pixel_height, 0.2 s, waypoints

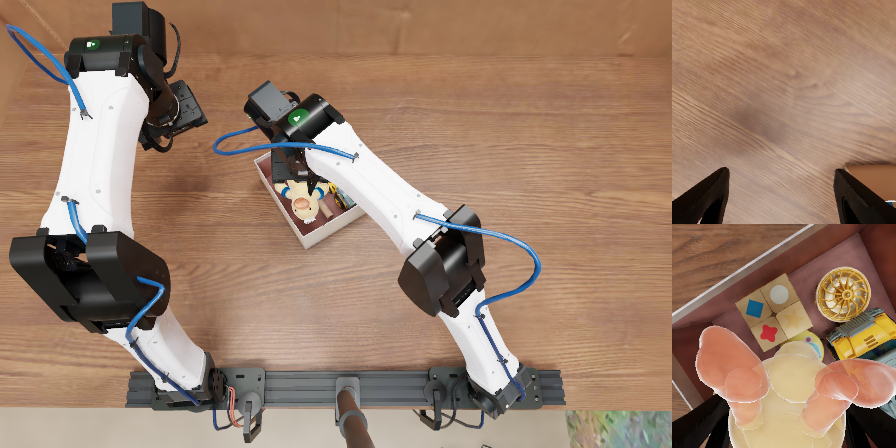R -51 679 329, -5 97 23, 100 4 5, 61. L -271 601 371, -16 96 24, 87 1 50, 61. Camera 791, 2 95 31, 100 -2 0

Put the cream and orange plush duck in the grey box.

R306178093495500496487 L175128190500500500501
